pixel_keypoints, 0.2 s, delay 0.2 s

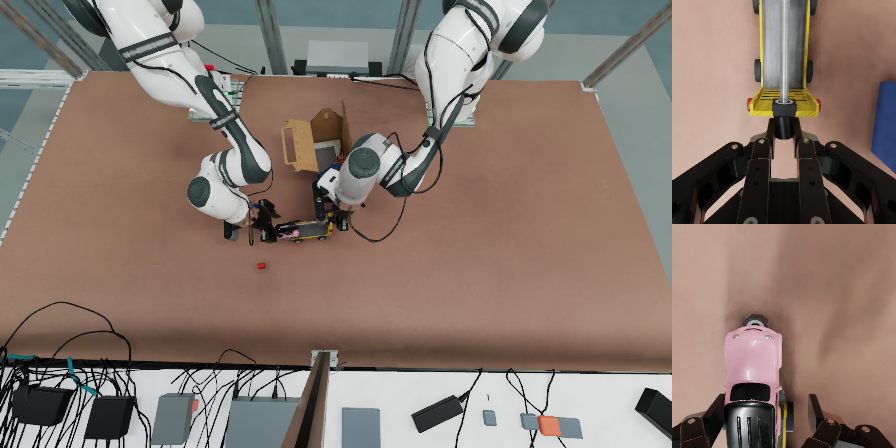R -202 10 919, 31 25 92, -13 -94 30, 71. L 2 -17 878, -17 32 93, -14 -94 30, 20. Camera 932, 1 -32 -95

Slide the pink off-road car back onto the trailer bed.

R425496506446525504444494502 L508472500500488497501497503
